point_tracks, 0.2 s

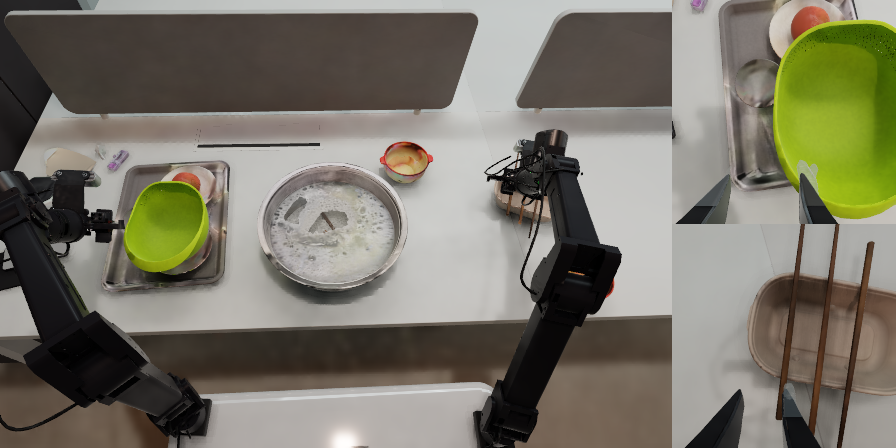R 444 -89 1004, 10 4 99, 98 19 -11, 26. L -471 0 805, 0 -4 100, 100 4 0, 43. Camera 915, 2 -53 -84
0: (533.1, 181.1, 0.884)
1: (505.1, 186.6, 1.006)
2: (524.0, 190.0, 1.001)
10: (58.3, 226.9, 0.685)
11: (115.7, 224.7, 0.805)
12: (84.0, 223.5, 0.805)

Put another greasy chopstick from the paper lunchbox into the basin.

0: (546.4, 180.0, 0.892)
1: (518.1, 185.9, 1.014)
2: (536.8, 190.1, 1.008)
10: (58.4, 226.9, 0.686)
11: (115.9, 224.7, 0.805)
12: (84.0, 223.5, 0.806)
